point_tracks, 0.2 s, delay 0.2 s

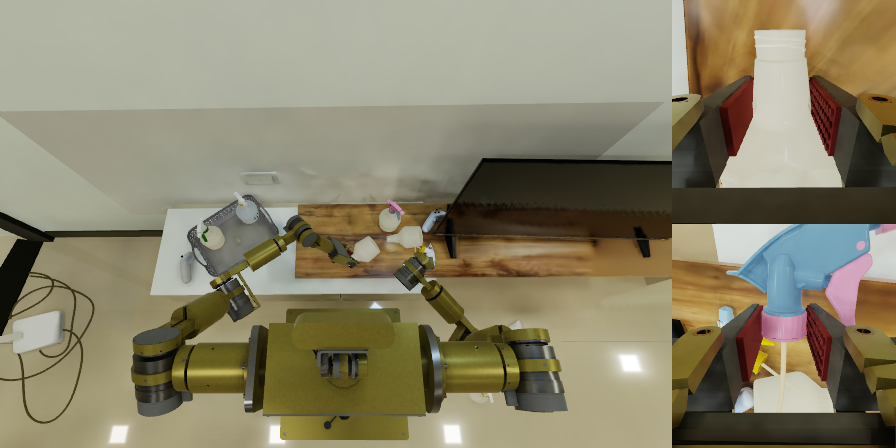R 321 176 1370, 18 20 96, -98 14 15, 30. L 75 144 1439, 48 28 83, -43 -75 50, 36. Camera 1410, -2 -39 -92
0: (418.7, 265.9, 1.254)
1: (423.6, 267.6, 1.366)
2: (410.8, 269.1, 1.374)
10: (340.4, 252.5, 1.340)
11: (350.9, 253.3, 1.453)
12: (357.1, 264.0, 1.425)

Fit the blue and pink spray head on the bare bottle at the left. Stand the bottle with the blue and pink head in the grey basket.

0: (419.6, 264.1, 1.236)
1: (420.4, 266.4, 1.350)
2: (415.2, 267.0, 1.353)
10: (340.4, 252.5, 1.339)
11: (352.8, 256.7, 1.444)
12: (355.1, 260.5, 1.434)
